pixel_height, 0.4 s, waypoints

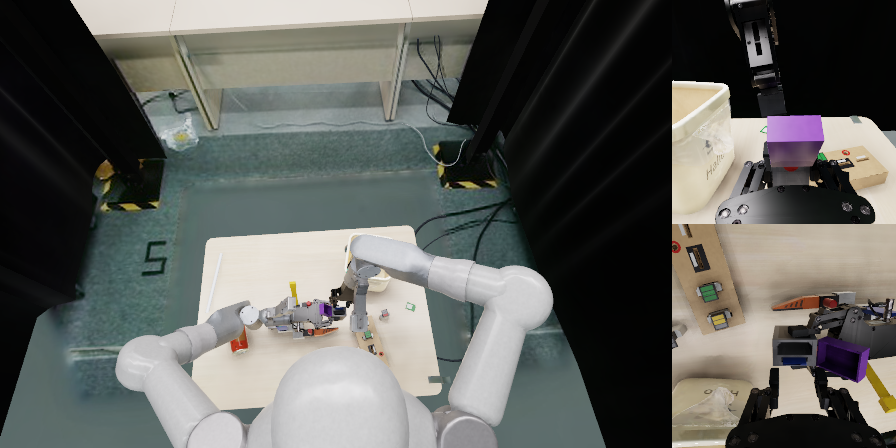R -1 1097 307, -24 95 -18, -96 -26 -6, 33. L -24 1151 291, 100 0 6, 6 0 -100, 30. Camera 1299, -1 89 46, 100 2 0

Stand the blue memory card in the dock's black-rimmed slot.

R340307178500500500499 L335313148500500500470
